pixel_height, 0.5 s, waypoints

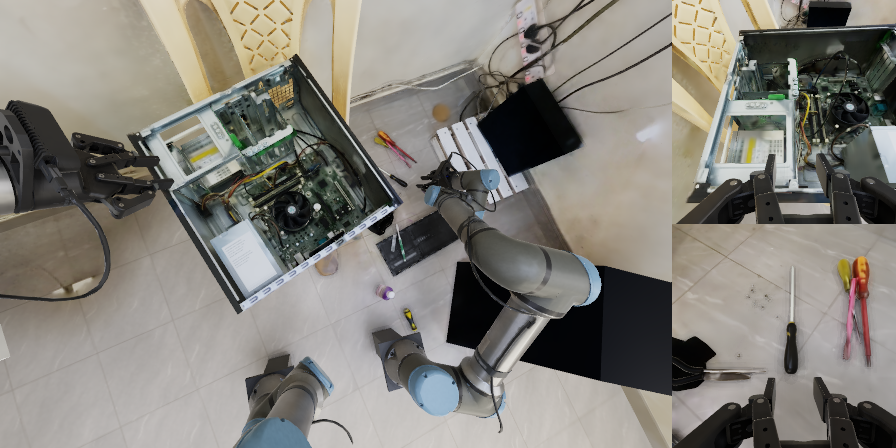R 519 1058 367, -43 87 25, 50 0 86, 42. L -259 456 157, 53 77 37, 57 0 -82, 44. Camera 1180, 12 98 15, 99 -12 0

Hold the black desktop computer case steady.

done
